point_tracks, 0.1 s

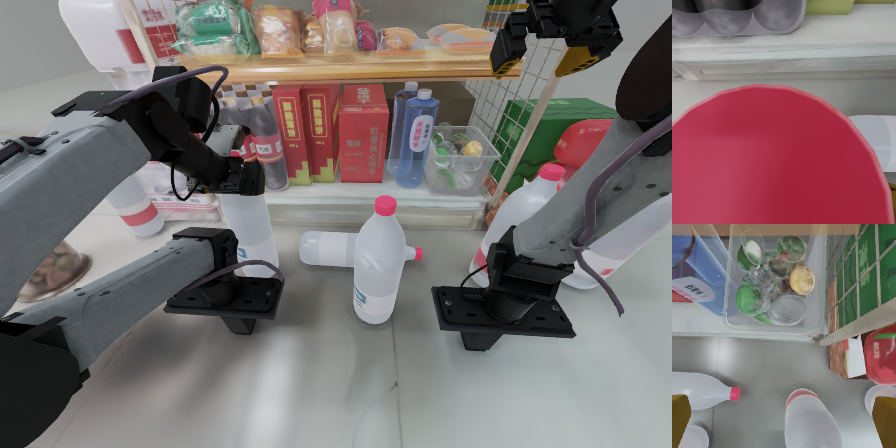R 336 -266 426, 6 30 95, 100 1 -7, 94. L -203 -78 508, 8 15 98, 99 4 -9, 74. Camera 549, -4 -74 -67
0: (596.8, -15.4, 0.311)
1: (496.7, 70.7, 0.430)
2: (566.3, 68.5, 0.422)
10: (200.9, 163.3, 0.390)
11: (259.3, 186.9, 0.504)
12: (215.6, 185.7, 0.512)

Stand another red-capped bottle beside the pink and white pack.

0: (596.8, -15.5, 0.311)
1: (496.7, 70.6, 0.430)
2: (566.3, 68.3, 0.422)
10: (194.7, 151.6, 0.375)
11: (247.2, 174.3, 0.491)
12: (222.0, 173.7, 0.496)
